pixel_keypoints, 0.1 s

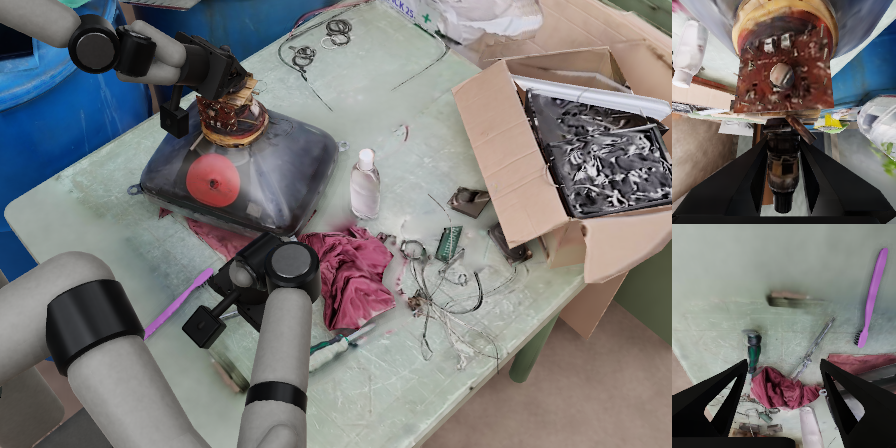R -110 136 1101, -1 58 82, -70 -59 40, 89. L -161 -238 1181, 49 -11 86, -77 -51 38, 33. Camera 1086, 0 -58 -82

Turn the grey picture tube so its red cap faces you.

L344260502393267496401276506
